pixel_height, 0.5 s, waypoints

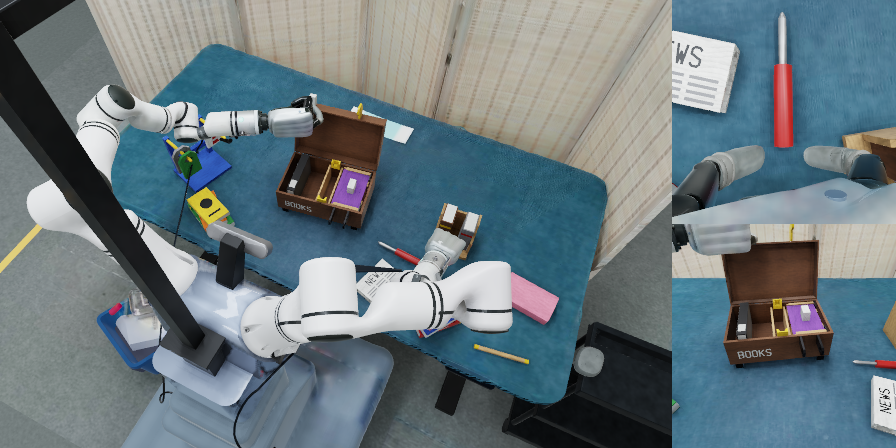R 237 1103 582, -29 94 18, 53 0 85, 30, tips -2 94 123, -15 120 150, -15 87 76, -34 79 72, -51 80 66. L -57 900 910, 40 35 85, 90 0 -43, 1, tips -1 97 111, 21 106 144, 21 87 84, 37 78 73, 54 80 67. Camera 1155, 1 85 53, 100 -1 0

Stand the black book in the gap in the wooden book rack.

R426257052500500500505t500501498 L303125225466495514510t500500501i500501501
